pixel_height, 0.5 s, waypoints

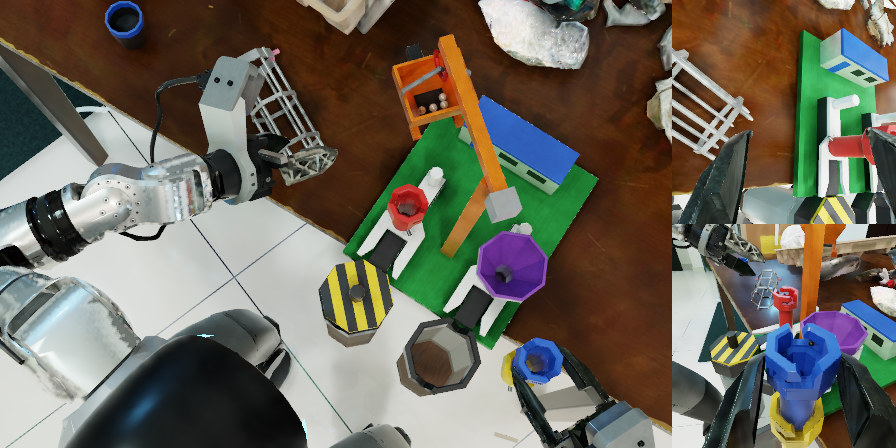R 193 821 61, -51 9 86, 86 3 51, 40. L -33 867 293, 72 54 43, 69 -61 -39, 71. Camera 987, 0 97 24, 100 0 0

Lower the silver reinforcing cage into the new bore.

R553367168500503499460 L243063092439460483501
